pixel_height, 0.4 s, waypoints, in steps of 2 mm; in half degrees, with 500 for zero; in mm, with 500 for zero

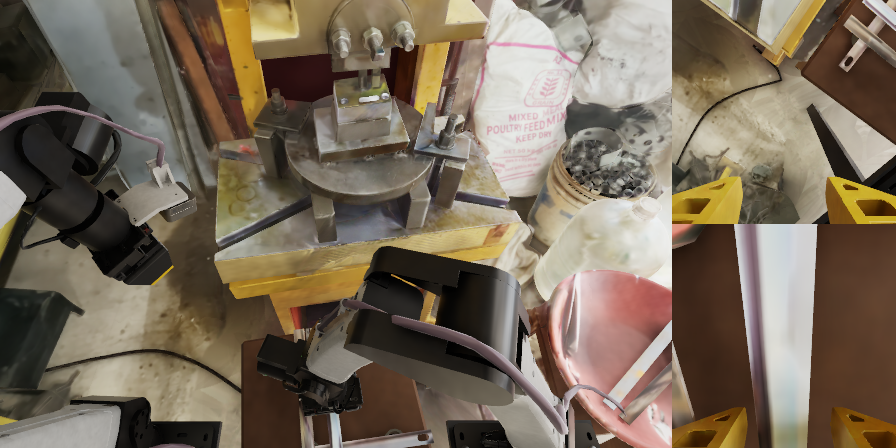R -24 755 151, 2 100 0, 99 -2 13, 39. L -262 451 272, 14 98 14, 70 0 -71, 39. Camera 1347, -2 81 58, 100 2 0

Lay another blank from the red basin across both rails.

R327391317502500506501 L152257448500500500501
